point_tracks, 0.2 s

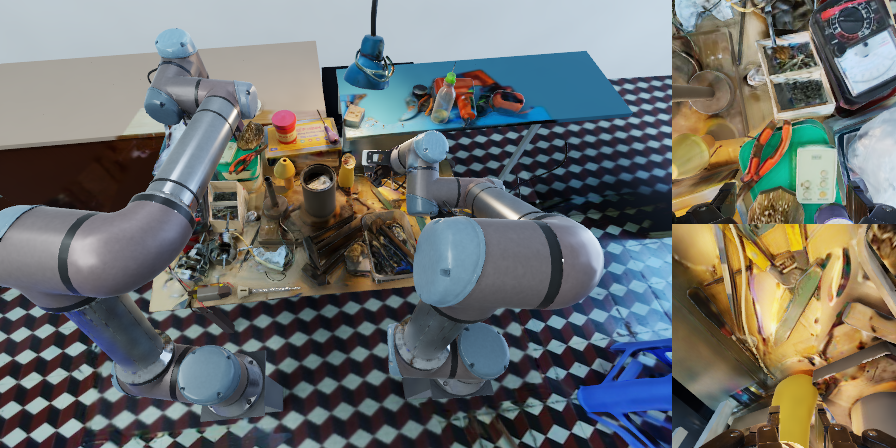R 117 -161 1082, -35 5 94, -54 81 -25, 31. L -331 -257 1007, 3 39 92, -98 -15 10, 87. Camera 1006, -1 -50 -86
0: (392.7, 164.5, 0.969)
1: (377.5, 166.4, 1.088)
2: (369.3, 178.9, 1.075)
10: (207.4, 107.1, 0.896)
11: (205.3, 133.7, 1.012)
12: (240.3, 138.5, 1.002)

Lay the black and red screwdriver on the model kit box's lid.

0: (400.3, 166.4, 0.983)
1: (382.9, 168.8, 1.100)
2: (375.4, 181.4, 1.086)
10: (207.4, 107.1, 0.897)
11: (205.3, 133.7, 1.012)
12: (240.3, 138.5, 1.002)
